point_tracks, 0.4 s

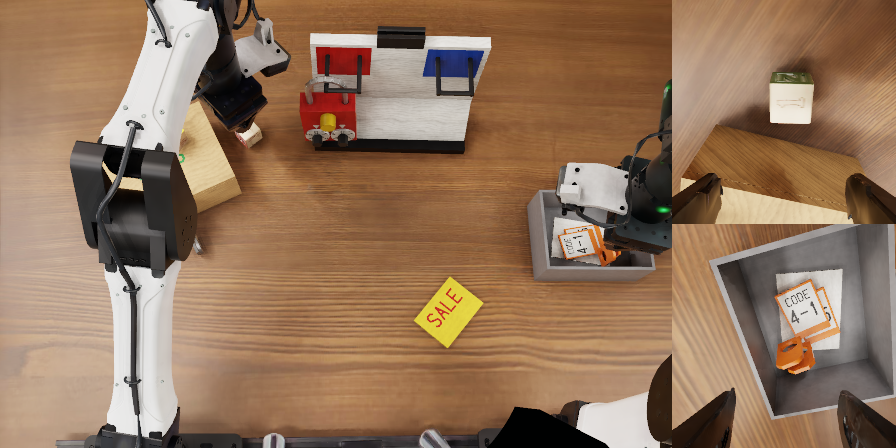R 352 3 811, 1 34 94, 26 -91 32, 49. L -150 -161 918, 0 33 94, 67 70 -25, 57. Camera 910, -1 -33 -94
0: (661.2, 189.9, 0.698)
1: (613.2, 252.1, 0.800)
2: (619.8, 202.1, 0.822)
10: (214.9, 63.4, 0.805)
11: (247.5, 128.9, 0.909)
12: (213.4, 93.2, 0.928)

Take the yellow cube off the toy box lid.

0: (662.6, 185.8, 0.697)
1: (614.2, 248.6, 0.799)
2: (620.9, 197.8, 0.822)
10: (162.7, 57.1, 0.750)
11: (207.8, 122.8, 0.857)
12: (165.7, 89.9, 0.873)
